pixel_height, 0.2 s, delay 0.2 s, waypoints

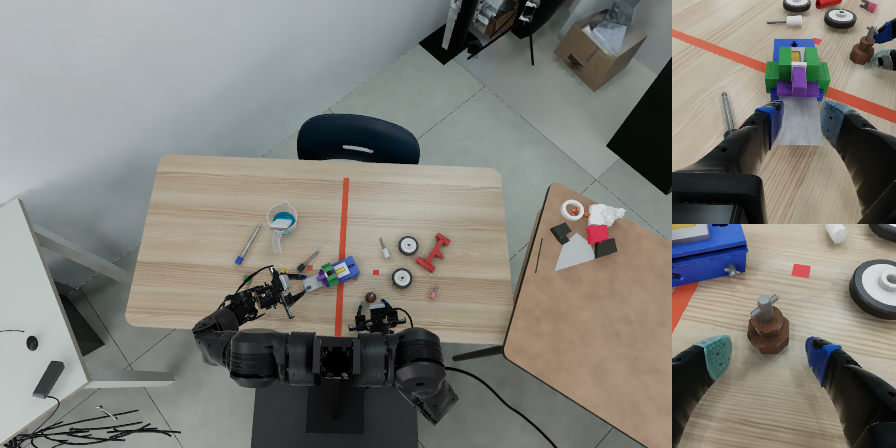R 101 1299 221, -11 50 86, 99 -1 13, 53. L -101 1248 274, 87 30 39, 41 0 -91, 26. Camera 1324, -1 94 35, 100 1 0

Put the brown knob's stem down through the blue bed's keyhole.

R372301021501500502501 L305283075501500498501
